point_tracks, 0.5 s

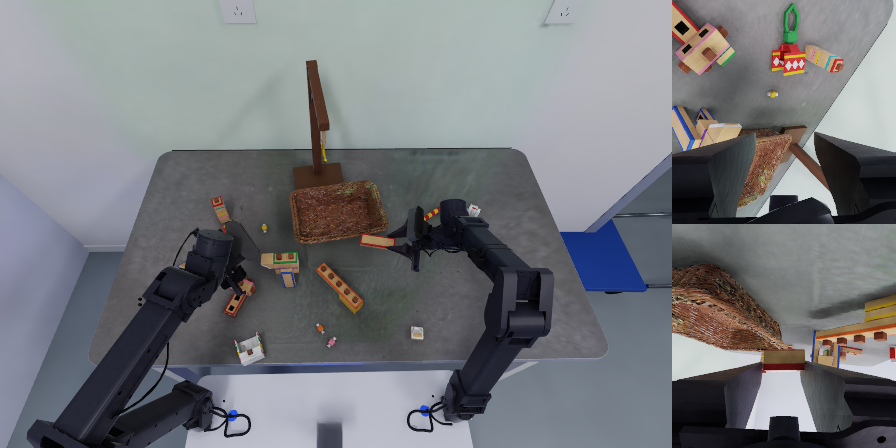R 150 51 963, -82 12 55, -16 89 -44, 31. L -255 69 818, -7 -19 98, -51 -84 -20, 46. Camera 955, 1 -56 -83
0: (433.5, 238.3, 0.896)
1: (391.6, 234.3, 0.974)
2: (389.9, 251.3, 0.951)
10: (212.4, 270.2, 0.701)
11: (218.4, 242.1, 0.812)
12: (234.6, 265.2, 0.825)

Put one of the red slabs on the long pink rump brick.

0: (413.1, 231.8, 0.870)
1: (370.2, 237.6, 0.935)
2: (370.6, 244.7, 0.927)
10: (223.2, 273.8, 0.711)
11: (238.7, 244.9, 0.825)
12: (254.1, 268.5, 0.831)
